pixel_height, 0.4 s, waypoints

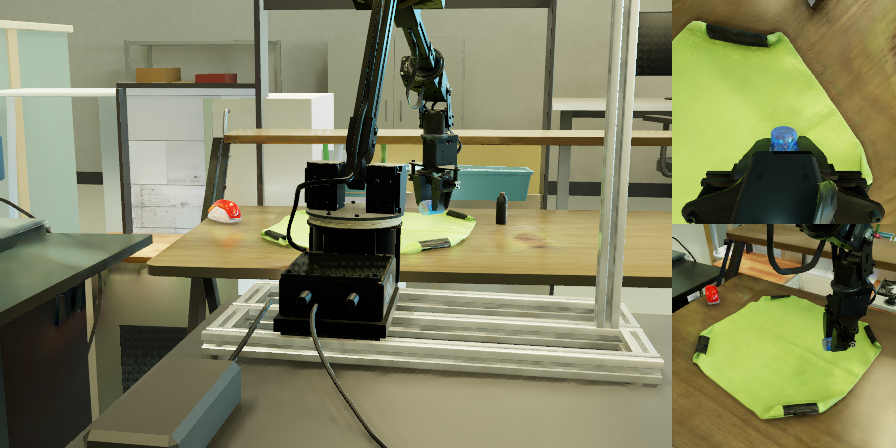R 140 206 1208, 0 100 1, 60 1 -80, 20. Camera 250, 0 19 98, 100 1 0

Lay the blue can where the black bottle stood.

R333202053500446501490
